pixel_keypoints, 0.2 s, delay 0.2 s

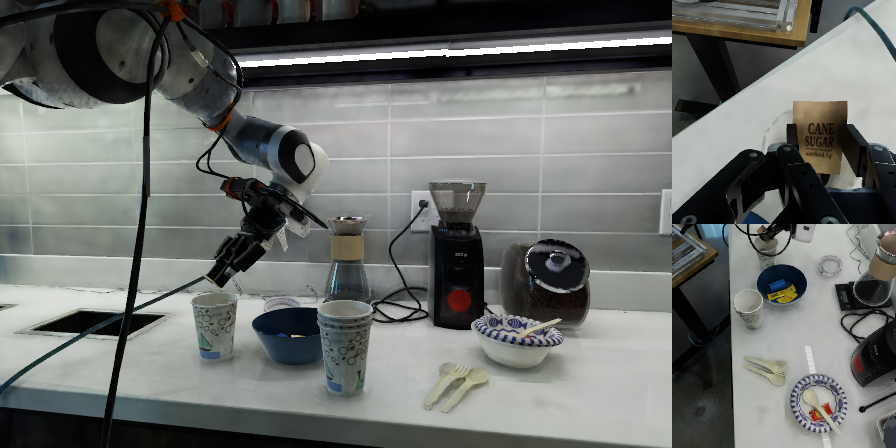R -228 104 741, -53 75 -39, -65 -7 76, 38. Camera 325, -1 -100 -9

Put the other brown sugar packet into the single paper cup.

R418529497381603515377600476
